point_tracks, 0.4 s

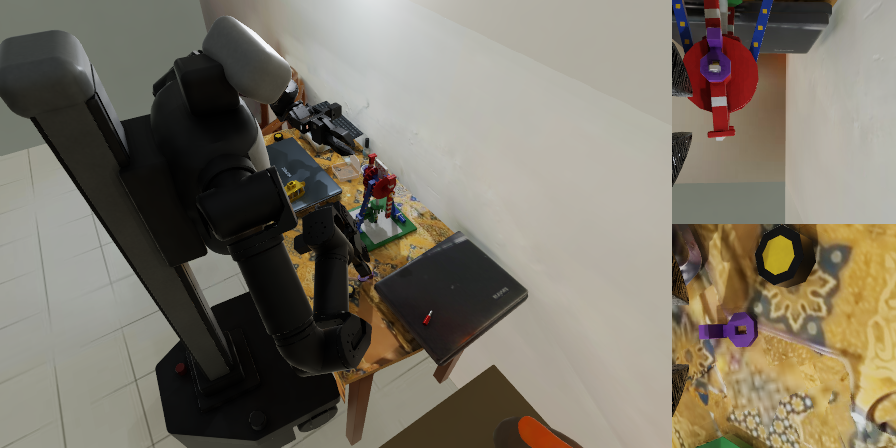R 94 124 1121, 45 55 70, -6 -76 64, 41. L 49 -236 1206, 70 54 -48, 0 -66 -75, 24. Camera 959, 0 -67 -74
0: (351.2, 245.4, 1.037)
1: (369.7, 275.6, 1.101)
2: (367.3, 258.1, 1.141)
10: (325.6, 132.3, 1.263)
11: (352.0, 142.8, 1.190)
12: (351.6, 154.1, 1.222)

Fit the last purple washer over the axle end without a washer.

0: (345.1, 247.6, 1.038)
1: (366.5, 276.9, 1.100)
2: (363.0, 259.3, 1.141)
10: (325.6, 132.3, 1.263)
11: (352.0, 142.6, 1.190)
12: (351.6, 154.2, 1.223)
